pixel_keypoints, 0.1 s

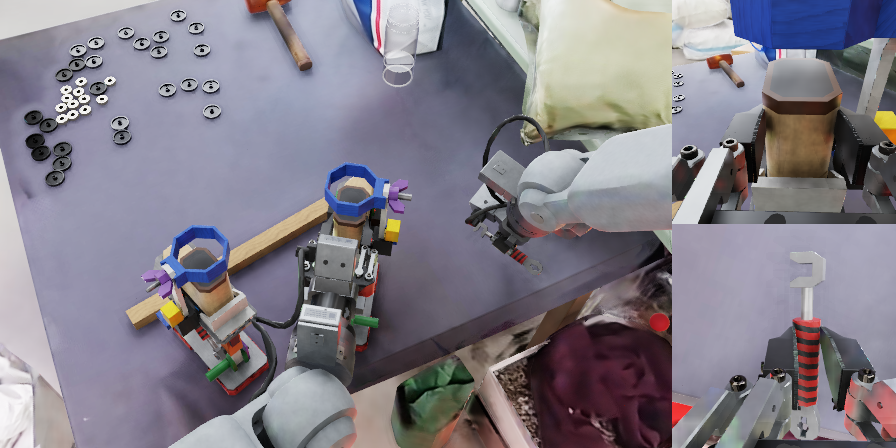R 272 29 1150, 0 24 97, 66 -73 19, 18. L 18 -5 925, 17 -72 68, 99 15 -9, 42. Camera 1030, 0 -55 -84

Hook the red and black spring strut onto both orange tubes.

R687526477661557480669541478 L499606495533504496497496495
